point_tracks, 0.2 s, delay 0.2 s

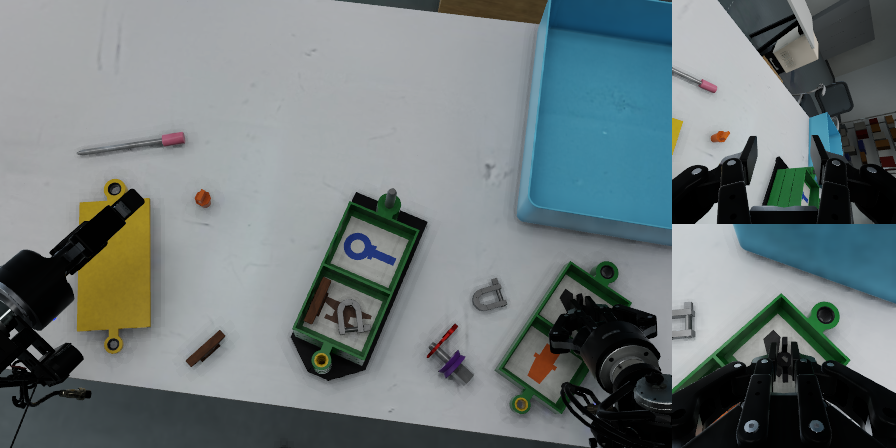R 327 112 1000, -1 -31 95, 98 -17 -5, 17. L -239 -20 856, 55 -63 55, 53 -24 -81, 52. Camera 1019, 0 -25 -97
0: (615.6, 350.9, 0.886)
1: (569.2, 310.4, 1.001)
2: (596.8, 305.8, 0.999)
10: (45.4, 277.7, 0.791)
11: (135.4, 198.0, 0.827)
12: (116.3, 214.5, 0.885)

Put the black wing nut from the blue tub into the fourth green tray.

0: (615.9, 349.0, 0.886)
1: (563.4, 309.4, 1.001)
2: (602.3, 302.9, 0.999)
10: (45.2, 277.7, 0.791)
11: (135.3, 197.8, 0.826)
12: (116.2, 214.5, 0.885)
